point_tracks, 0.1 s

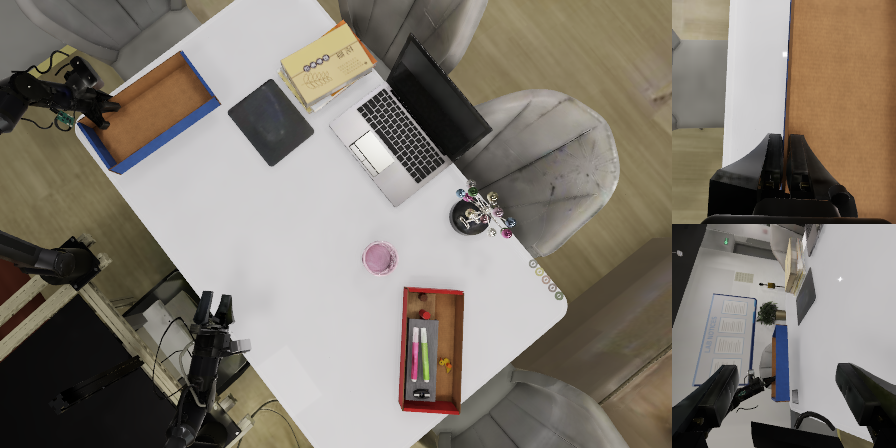R -269 168 894, 13 -97 23, 11 24 96, 85. L -570 -306 1003, 35 -16 92, 59 80 -9, 2. Camera 1063, 0 -9 -100
0: (206.6, 353.3, 0.866)
1: (207.3, 296.7, 0.843)
2: (226.1, 299.5, 0.944)
10: (65.0, 97.3, 0.893)
11: (114.0, 107.2, 1.002)
12: (109.3, 100.3, 1.004)

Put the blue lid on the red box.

0: (206.5, 353.3, 0.866)
1: (207.2, 296.7, 0.843)
2: (226.1, 299.5, 0.944)
10: (71.9, 102.2, 0.878)
11: (121.2, 113.0, 0.987)
12: (117.1, 106.8, 0.990)
